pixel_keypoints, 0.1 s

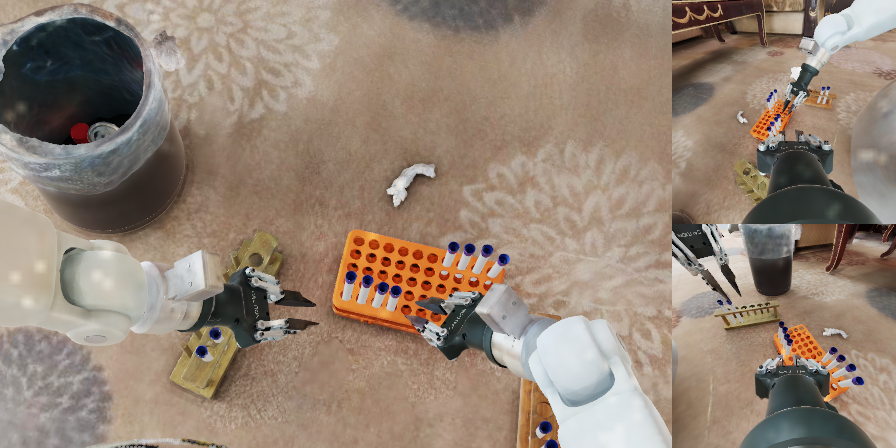R 109 120 1152, -52 -9 85, 62 -72 30, 24. L -32 113 1042, 70 16 70, 16 92 -37, 24. Camera 1212, 0 -38 -92

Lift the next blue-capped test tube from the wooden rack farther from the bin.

R664661453594669458612624460 L400622500477663499472607501
